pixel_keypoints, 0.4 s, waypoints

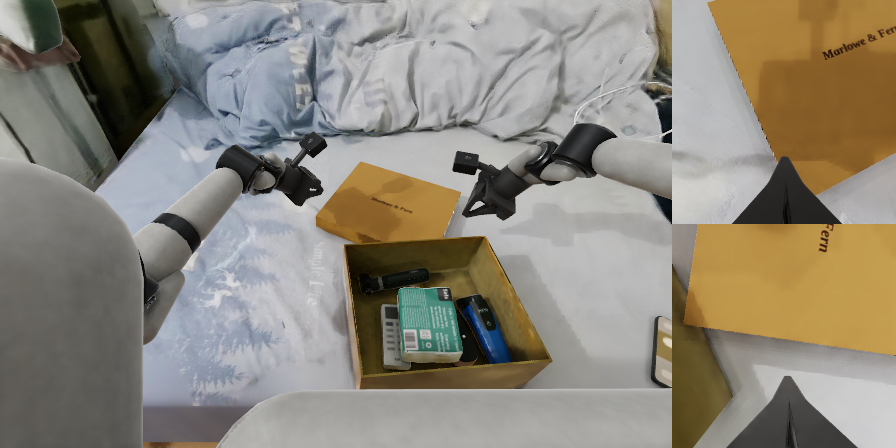R 279 -24 701, -42 51 75, 33 -69 65, 0. L -39 -76 764, 59 16 79, 60 56 -57, 0. Base. Camera 602, 0 -70 -72

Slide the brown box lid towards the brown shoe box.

R668452544624505537625496536 L446443552484460548479455547 B500500500
